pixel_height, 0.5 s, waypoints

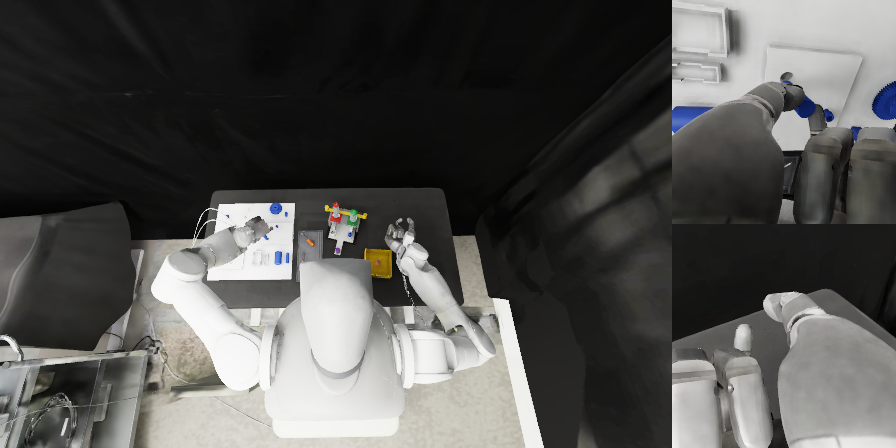R 282 1070 449, 27 -4 96, 73 -65 -23, 24, tips -40 -79 197, -38 -108 196, -19 -77 100, 0 -79 94, 19 -84 81. L -342 1187 429, -25 94 21, 61 -2 79, 11, tips -38 89 191, -38 108 194, -17 76 101, 2 78 95, 22 81 85. Camera 1268, -1 93 37, 100 1 0

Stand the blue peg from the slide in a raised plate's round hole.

R405220198500500500502t500499500i500500500r500500500 L264235067500499498489t500500500i500500500
